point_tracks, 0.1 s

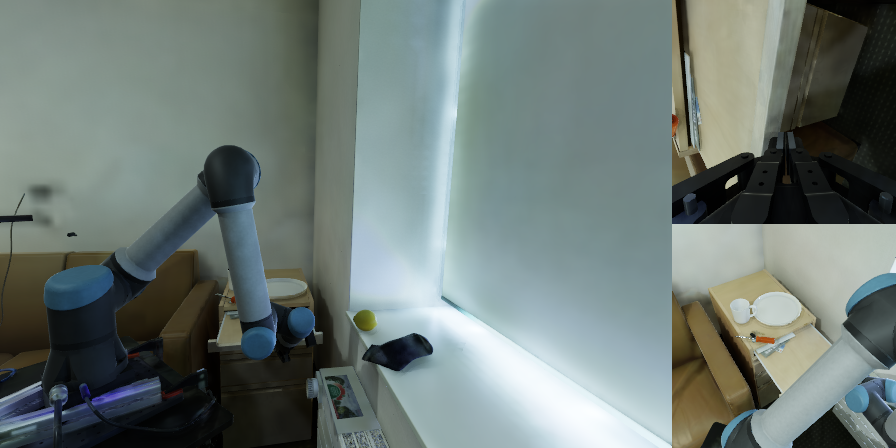R -197 417 1111, -37 53 76, 28 84 -46, 1. Camera 713, 1 -99 -13
0: (286.6, 337.9, 1.020)
1: (277.0, 344.3, 1.116)
2: (278.2, 350.7, 1.106)

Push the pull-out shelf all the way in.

0: (286.7, 336.0, 1.037)
1: (276.9, 341.7, 1.134)
2: (278.1, 347.7, 1.125)
